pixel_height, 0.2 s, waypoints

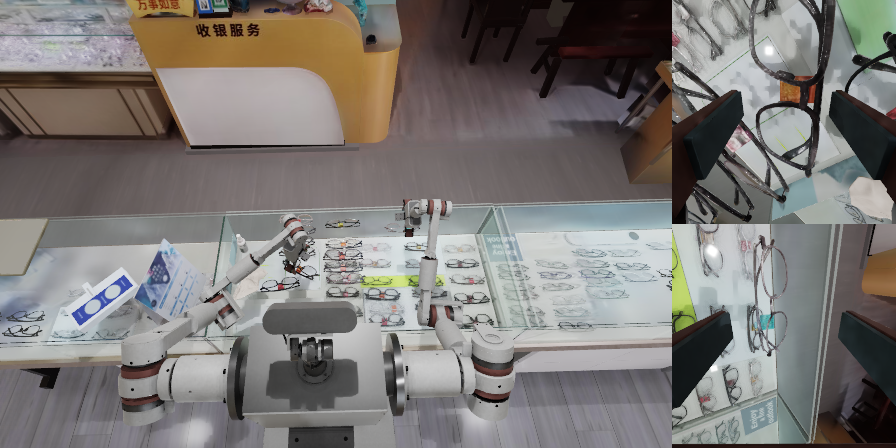R 256 1241 804, 0 90 43, -2 -43 90, 77. L -155 1317 652, 0 100 0, -51 0 -86, 65. Camera 1338, -1 84 54, 100 1 0

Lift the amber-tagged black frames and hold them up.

R405221096501500500501 L299266015500501500499
